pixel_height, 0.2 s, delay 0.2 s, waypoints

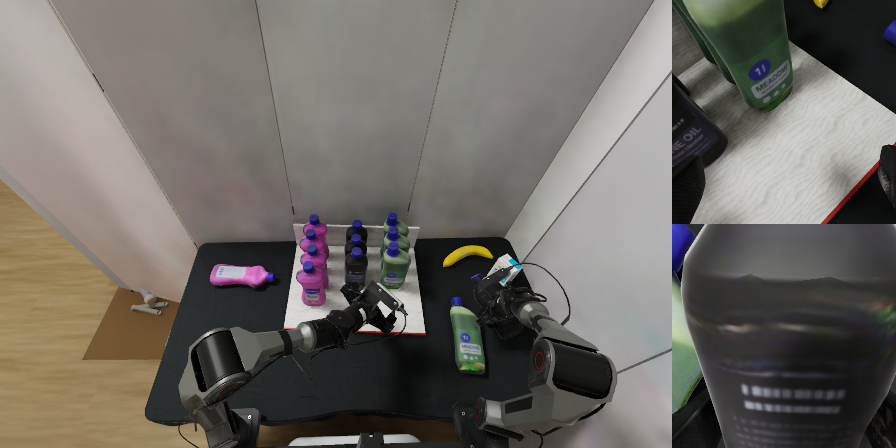R 466 888 408, 24 92 30, 85 -35 39, 70. L 99 802 403, 47 63 62, 72 13 -68, 99. Camera 975, -1 76 65, 100 2 0

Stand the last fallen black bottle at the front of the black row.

R472279136552448492459 L349333193523574487501
